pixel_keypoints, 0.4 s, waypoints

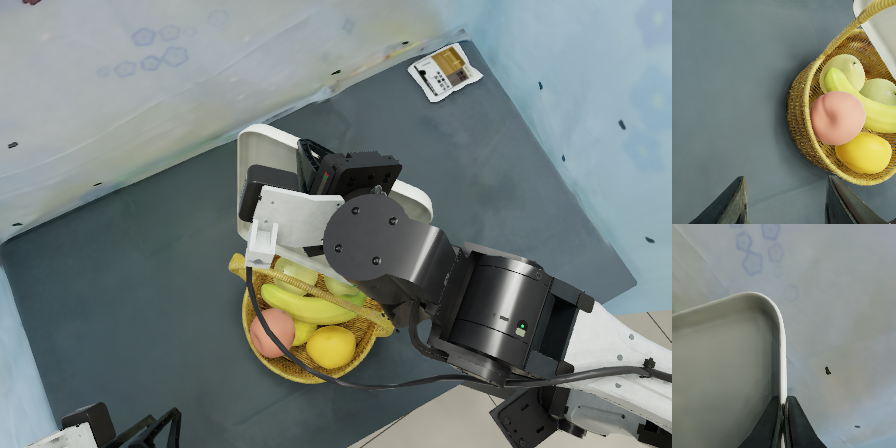R -28 -70 458, -49 -68 54, 32 -72 -62, 4. L -218 245 576, 16 -48 86, 86 -36 -36, 40. Camera 841, 0 -24 -97

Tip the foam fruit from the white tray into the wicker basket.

R548566475476430458481408460 L267901500343788499306804501
